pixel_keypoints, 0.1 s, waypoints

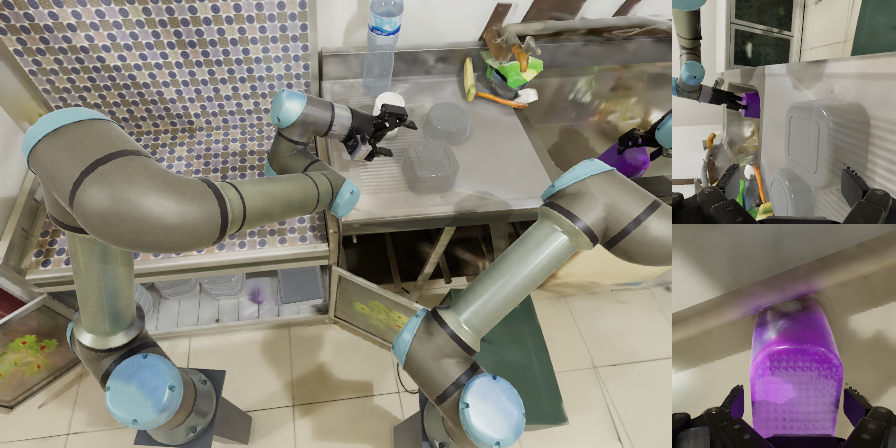R 879 -205 1141, 4 31 95, -97 -19 11, 87. L 158 -199 918, 85 9 53, -48 56 67, 88. Camera 984, 2 -54 -84

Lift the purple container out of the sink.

R823370512813405511772396511 L526360501554397498579352503
